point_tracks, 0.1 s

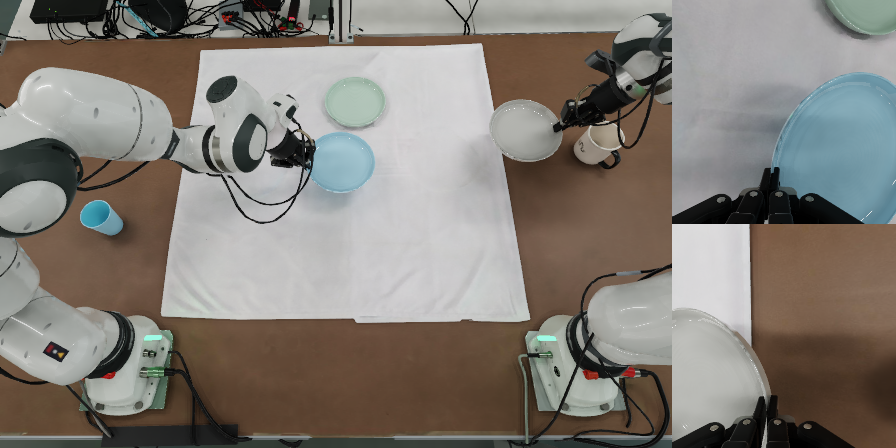R 585 -253 1047, -39 32 86, 92 13 37, 7. L -79 -156 1062, 39 28 88, 91 -27 -32, 3. Camera 1018, -2 -38 -93
0: (604.0, 100.2, 0.944)
1: (555.9, 126.1, 1.042)
2: (563.2, 128.4, 1.052)
10: (283.2, 144.8, 0.956)
11: (310.2, 163.8, 1.058)
12: (302.4, 166.6, 1.065)

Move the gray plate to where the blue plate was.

0: (606.2, 101.3, 0.944)
1: (559.6, 129.0, 1.042)
2: (565.2, 130.6, 1.050)
10: (323.8, 144.4, 0.971)
11: (346.0, 161.7, 1.074)
12: (339.4, 164.6, 1.080)
